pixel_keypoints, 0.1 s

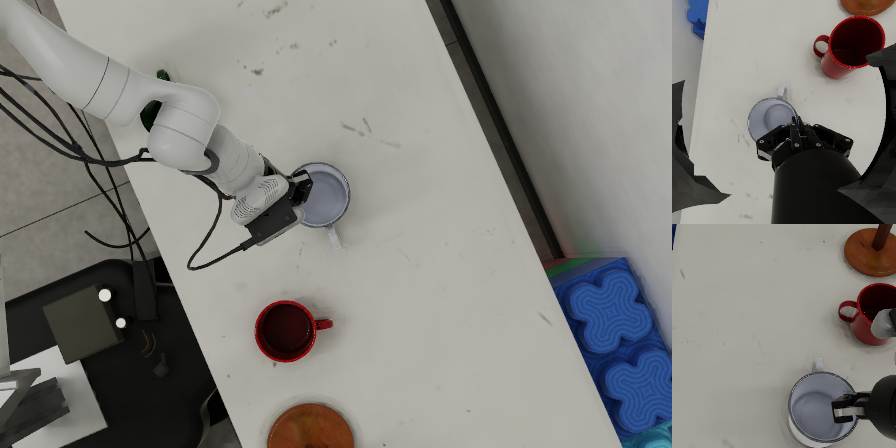R -70 -20 1409, 31 26 91, -83 53 13, 8. Camera 1493, 0 -4 -100

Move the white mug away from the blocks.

R429450500462477500452487500
